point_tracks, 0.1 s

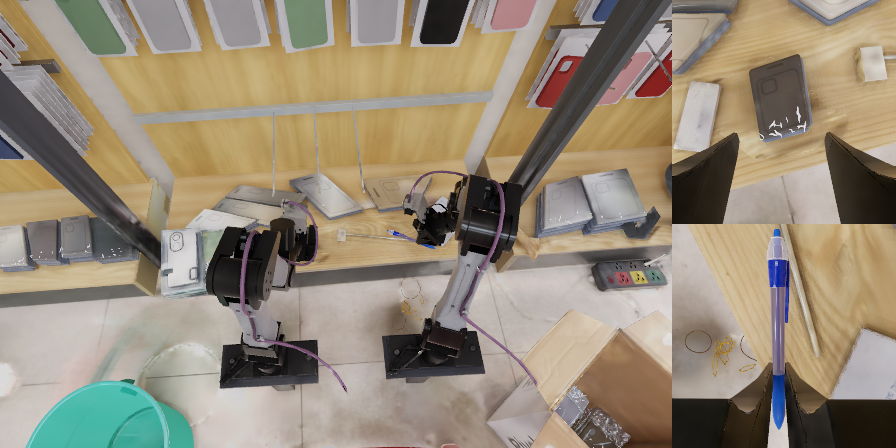R 238 44 1160, -60 22 77, 38 -77 51, 9. L -103 48 1131, 17 -41 90, 98 16 -11, 65. Camera 1282, -2 -48 -88
0: (453.4, 230.7, 1.067)
1: (417.7, 243.3, 1.152)
2: (420.4, 235.4, 1.167)
10: (287.4, 262.8, 1.023)
11: (313.9, 243.8, 1.126)
12: (284.4, 238.9, 1.135)

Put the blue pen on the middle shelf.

0: (443.9, 221.4, 1.077)
1: (410.3, 235.0, 1.164)
2: (411.8, 229.3, 1.174)
10: (287.4, 262.8, 1.023)
11: (314.1, 243.8, 1.126)
12: (284.3, 238.8, 1.135)
